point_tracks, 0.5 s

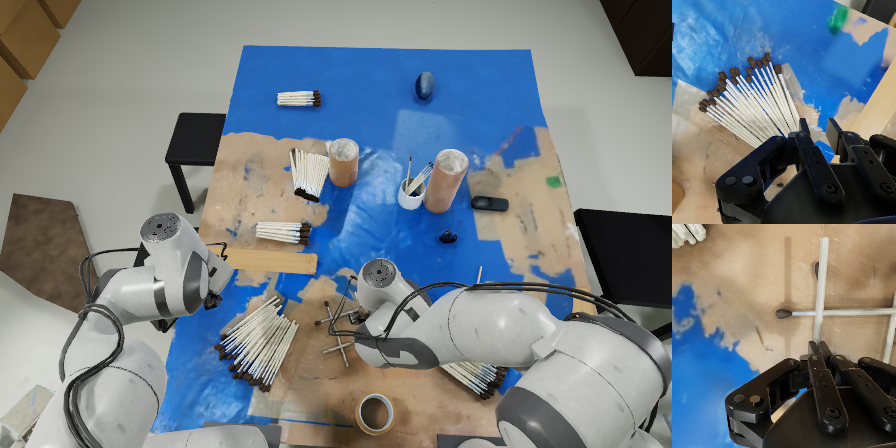R 98 268 1093, 3 50 87, -96 26 -12, 6. L -297 172 974, 1 49 87, -31 -83 47, 25. Camera 1140, 0 -49 -87
0: (373.5, 306.9, 0.989)
1: (375.6, 319.0, 1.095)
2: (366.9, 321.7, 1.092)
10: (201.0, 275.3, 0.869)
11: (214.6, 285.4, 0.984)
12: (217.6, 301.8, 0.963)

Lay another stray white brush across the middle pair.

0: (367.6, 307.7, 1.012)
1: (368.2, 319.4, 1.118)
2: (361.6, 321.6, 1.115)
10: (201.0, 275.3, 0.869)
11: (214.6, 285.4, 0.984)
12: (217.6, 301.7, 0.963)
